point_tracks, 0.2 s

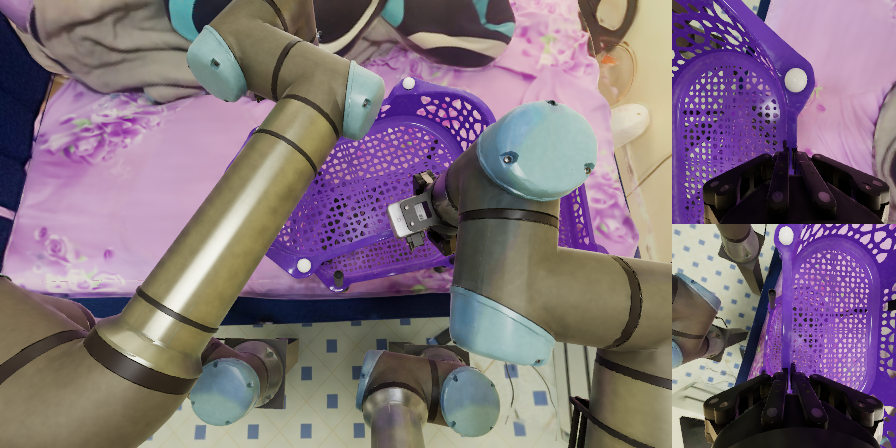R 145 -6 550, -3 15 99, -33 -93 13, 5. L -52 -190 672, 6 38 92, -33 -87 37, 5. Camera 933, -1 -26 -96
0: (449.0, 206.0, 0.432)
1: (425.6, 227.6, 0.549)
2: (420.1, 213.7, 0.552)
10: (301.1, 86.0, 0.561)
11: (308.5, 126.3, 0.676)
12: (312.2, 135.7, 0.667)

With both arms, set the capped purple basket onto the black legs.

0: (458.1, 210.8, 0.431)
1: (432.2, 230.5, 0.548)
2: (428.0, 219.1, 0.550)
10: (311.0, 85.9, 0.561)
11: (316.4, 127.2, 0.676)
12: (319.2, 134.8, 0.669)
